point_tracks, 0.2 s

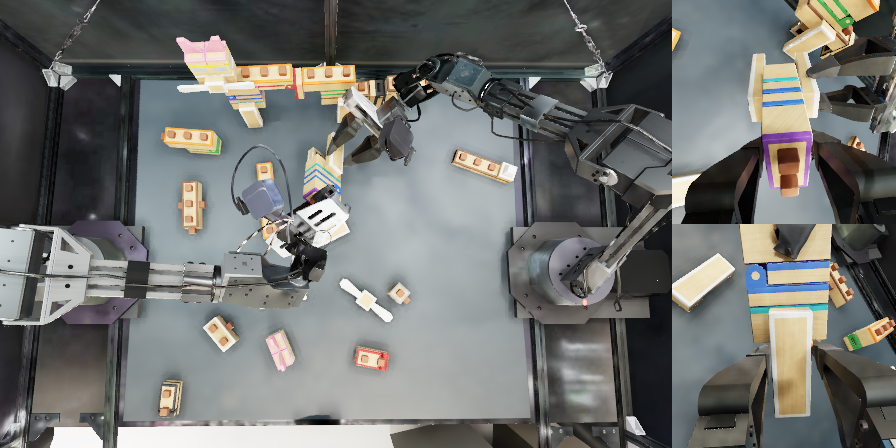R 4 -125 747, -72 56 42, -69 -50 -52, 31. L -25 -49 713, 13 -64 75, 72 -46 -52, 31. Camera 850, 2 -11 -99
0: (388.1, 112.8, 0.697)
1: (347.3, 164.3, 0.761)
2: (328.4, 148.3, 0.734)
10: (309.2, 242.0, 0.623)
11: (332.0, 188.6, 0.700)
12: (311.6, 203.1, 0.726)

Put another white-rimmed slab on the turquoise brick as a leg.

0: (384.2, 116.0, 0.701)
1: (338.5, 162.6, 0.756)
2: (331.0, 156.3, 0.745)
10: (313.7, 239.8, 0.615)
11: (331.2, 189.9, 0.698)
12: (323.1, 195.5, 0.709)
